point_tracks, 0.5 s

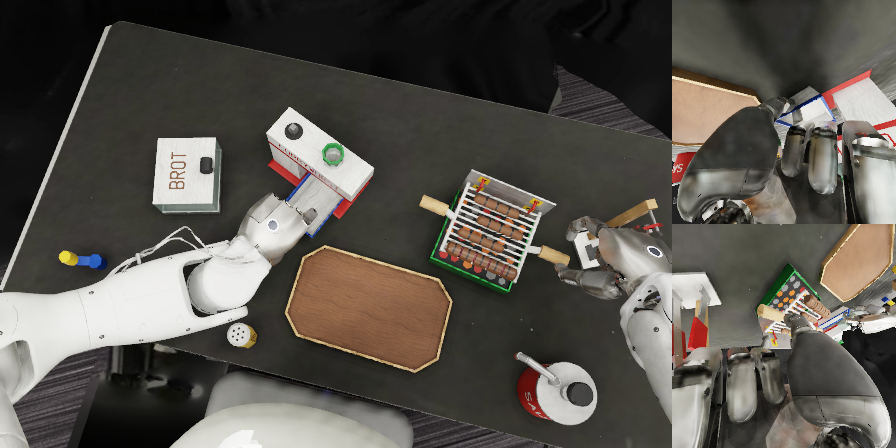R 363 46 852, -31 11 95, -43 87 -24, 41, tips -45 -76 201, -41 -125 201, -17 -80 100, 3 -81 93, 21 -87 83. L -66 3 970, 12 -7 99, 50 -86 -12, 0, tips -28 98 190, -29 105 191, -12 80 100, 8 81 93, 26 87 83. Camera 972, 0 -26 -96
0: (630.9, 249.0, 0.739)
1: (574.3, 236.6, 0.859)
2: (561.6, 271.1, 0.845)
3: (-0.045, -0.076, 0.201)
4: (-0.041, -0.125, 0.201)
5: (-0.017, -0.080, 0.100)
6: (0.003, -0.081, 0.093)
7: (0.021, -0.087, 0.083)
10: (285.1, 231.4, 0.851)
11: (301.9, 220.7, 0.969)
12: (296.4, 230.5, 0.972)
13: (-0.028, 0.098, 0.190)
14: (-0.029, 0.105, 0.191)
15: (-0.012, 0.080, 0.100)
16: (0.008, 0.081, 0.093)
17: (0.026, 0.087, 0.083)

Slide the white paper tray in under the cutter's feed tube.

0: (631.0, 248.8, 0.738)
1: (574.6, 235.7, 0.860)
2: (561.3, 271.9, 0.844)
3: (-0.044, -0.076, 0.201)
4: (-0.041, -0.124, 0.201)
10: (297.2, 219.0, 0.863)
11: (312.4, 210.0, 0.980)
12: (307.0, 219.6, 0.983)
